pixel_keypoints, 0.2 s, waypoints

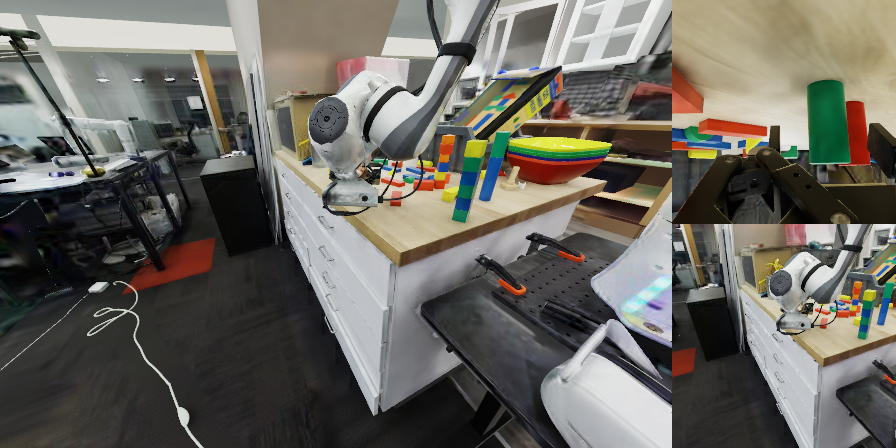R 74 -124 659, 26 12 96, -96 -7 27, 66. Camera 250, -6 -88 -47

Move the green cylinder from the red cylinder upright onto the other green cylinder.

R515421508536443508509442506
